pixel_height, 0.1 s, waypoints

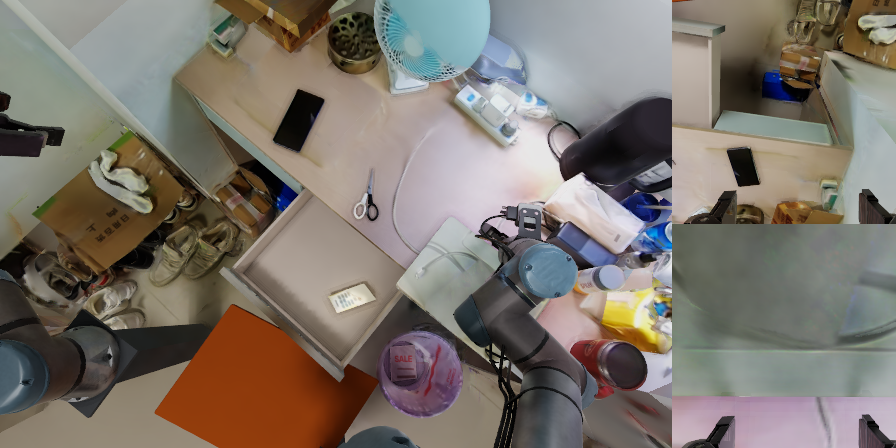R 385 836 145, 24 93 29, -76 0 65, 87. L -394 447 247, 25 88 40, -85 -1 53, 88. Camera 874, 0 97 23, 100 0 0

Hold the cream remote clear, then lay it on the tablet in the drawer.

R507247037500500500501 L074117410
